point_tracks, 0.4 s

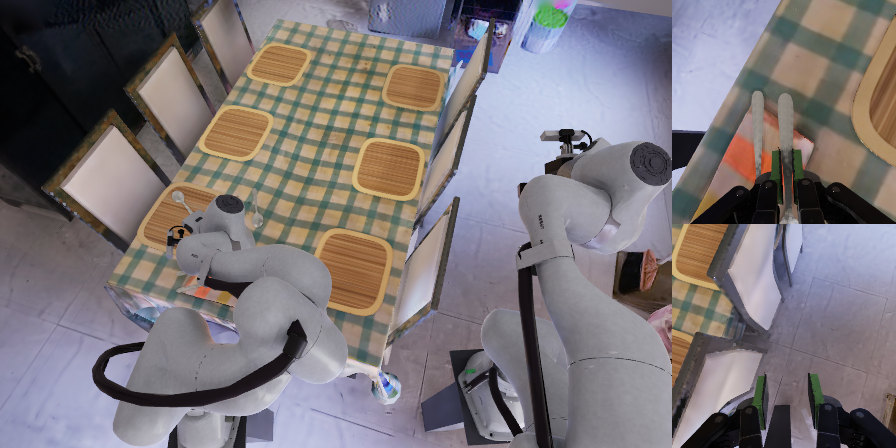R 464 -75 907, -1 4 100, 100 -5 1, 39. L -422 134 1169, -48 54 69, -21 -84 50, 11. Camera 1134, -1 -51 -86
0: (562.1, 185.6, 0.787)
1: (519.3, 193.1, 0.907)
2: (544.0, 191.9, 0.907)
10: (207.7, 248.5, 1.086)
11: (197.7, 263.3, 1.176)
12: (198.0, 272.5, 1.161)

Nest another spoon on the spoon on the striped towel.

0: (562.1, 185.6, 0.787)
1: (519.1, 193.1, 0.907)
2: (544.1, 191.9, 0.908)
10: (204.7, 260.2, 1.082)
11: (195.0, 276.0, 1.170)
12: (195.2, 281.9, 1.160)
